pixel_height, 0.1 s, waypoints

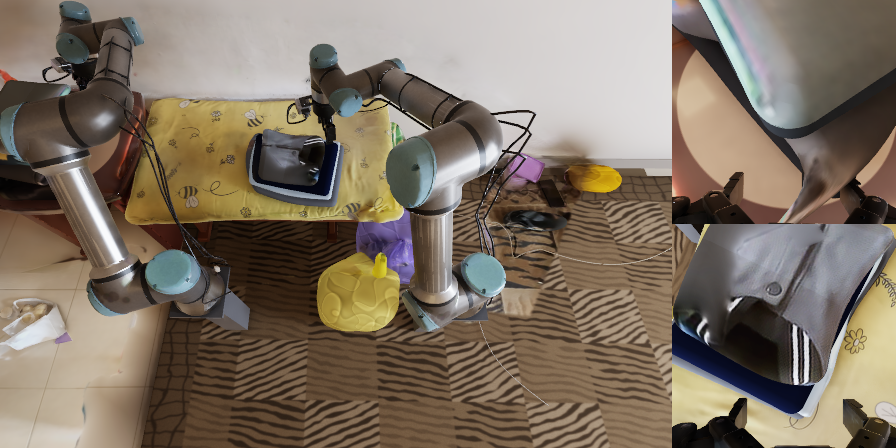R -35 964 793, -1 100 1, -30 -1 95, 88. L -858 956 921, -33 91 -25, -74 -9 67, 87. Camera 1168, 0 91 42, 100 0 0

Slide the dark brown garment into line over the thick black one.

R325133203500500499499 L088101214500494499500
